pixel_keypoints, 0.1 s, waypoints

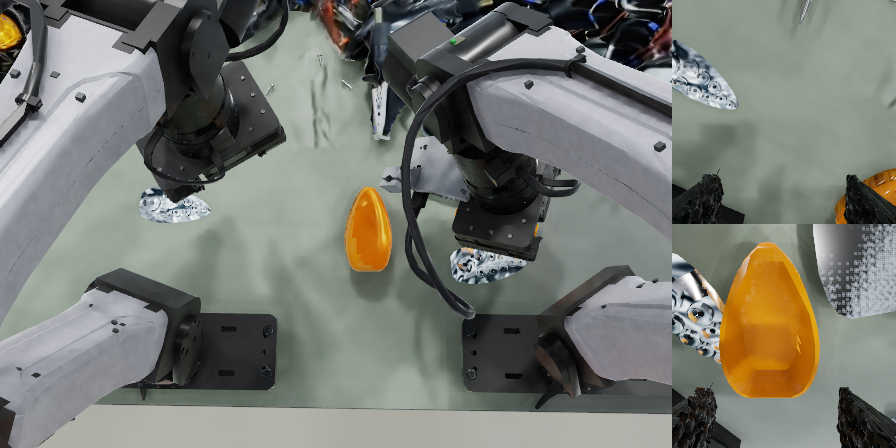R 171 -2 676, 36 36 86, 33 -91 24, 57. L -97 -55 638, 4 23 97, 86 -50 8, 57. Camera 704, -4 -22 -97

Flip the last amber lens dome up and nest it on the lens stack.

R662425519668566516692447518 L358325500430369501349439500
